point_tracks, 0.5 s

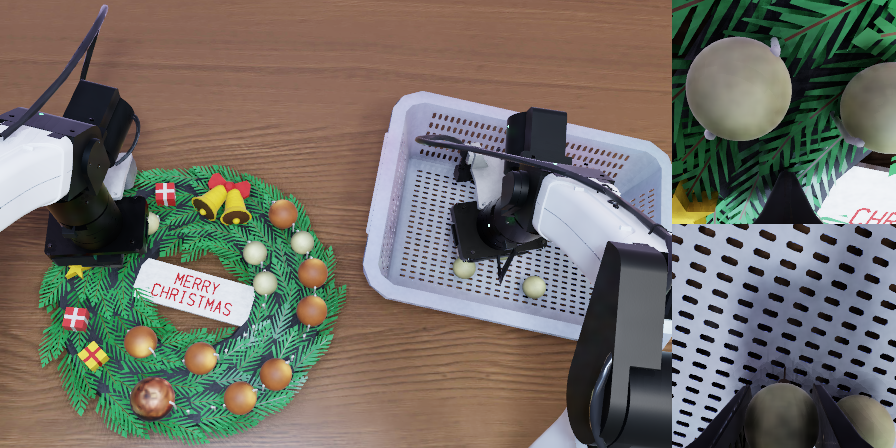R 175 18 896, -14 19 97, 98 -14 16, 27. L -255 40 835, -1 44 90, 100 -5 3, 0. Camera 833, 11 -40 -91
0: (511.3, 220.5, 0.779)
1: (457.4, 241.4, 0.892)
2: (493.1, 236.0, 0.900)
10: (86.5, 211.2, 0.727)
11: (126.5, 257.9, 0.835)
12: (109.3, 258.8, 0.835)

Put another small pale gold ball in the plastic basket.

0: (511.1, 219.1, 0.779)
1: (455.9, 237.1, 0.892)
2: (488.6, 232.2, 0.900)
10: (87.2, 218.7, 0.738)
11: (126.2, 263.5, 0.846)
12: (109.2, 264.3, 0.845)
